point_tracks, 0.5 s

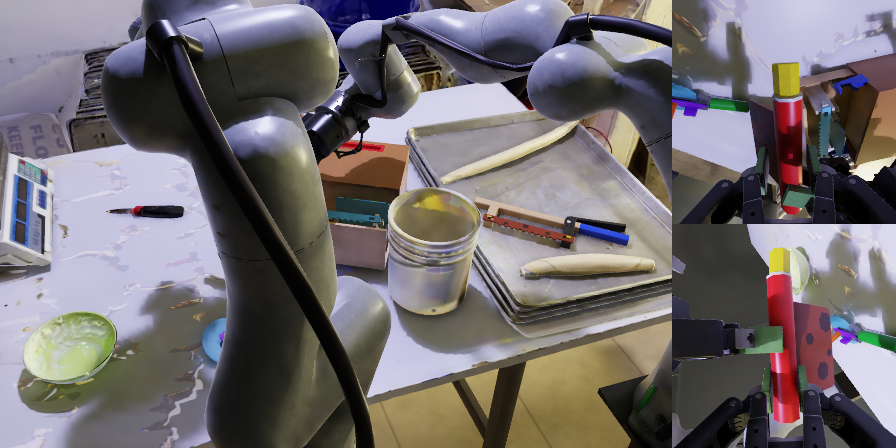R -117 -73 1254, -64 67 -37, 35 68 64, 27. L -161 -73 1262, 35 70 62, 30 -72 63, 42. Camera 966, -1 -77 -64
0: (314.6, 141.5, 1.298)
1: (265.7, 174.1, 1.239)
2: (276.5, 192.9, 1.269)
10: (216.7, 132.0, 1.187)
11: (253.7, 172.2, 1.281)
12: (240.5, 195.5, 1.242)

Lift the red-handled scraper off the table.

0: (314.6, 141.5, 1.298)
1: (268.8, 179.5, 1.248)
2: (273.5, 187.7, 1.261)
10: (205.9, 114.3, 1.164)
11: (244.6, 156.4, 1.259)
12: (230.9, 179.7, 1.220)
